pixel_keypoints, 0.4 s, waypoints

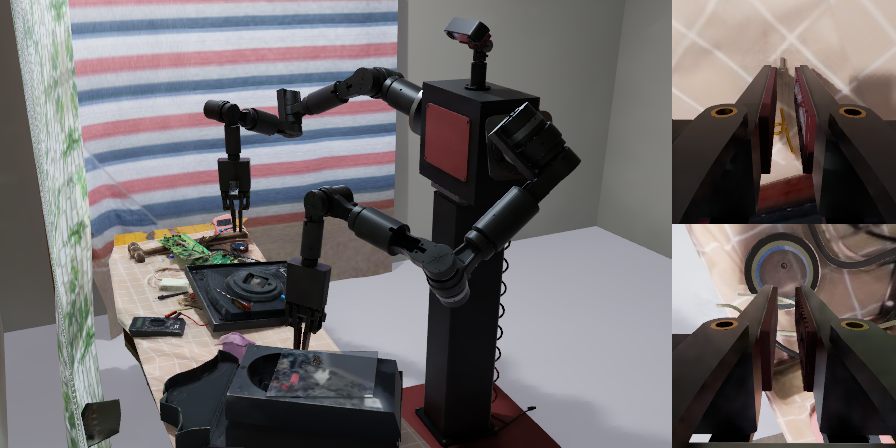R -307 9 2283, 1 94 34, -100 1 0, 10. L -82 295 1701, -10 95 30, 92 21 -34, 11. Camera 867, 0 -94 -34

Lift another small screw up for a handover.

R400449500408504500396504500 L468622501470695500455689502
